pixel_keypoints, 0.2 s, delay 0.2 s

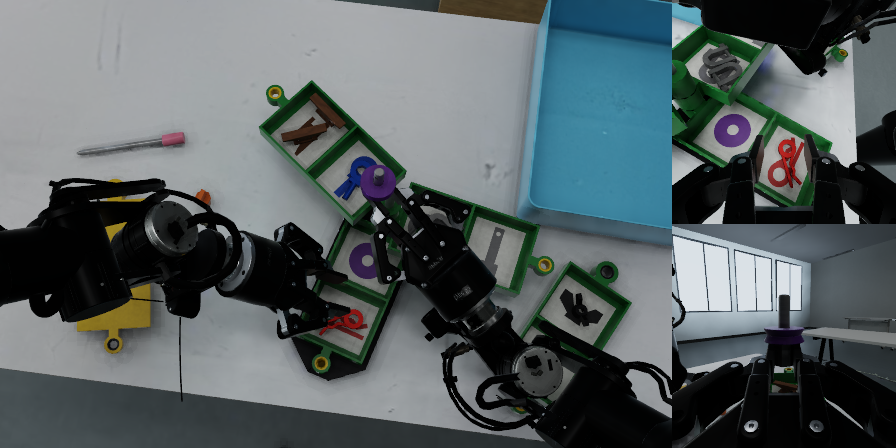R 50 -36 859, -64 -77 0, 75 -63 17, 21. L 3 86 923, 71 27 65, 6 90 -43, 40. Camera 1019, 0 -25 -97

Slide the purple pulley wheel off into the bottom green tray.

R611573500537461502550445498 L408501416500564426486470430
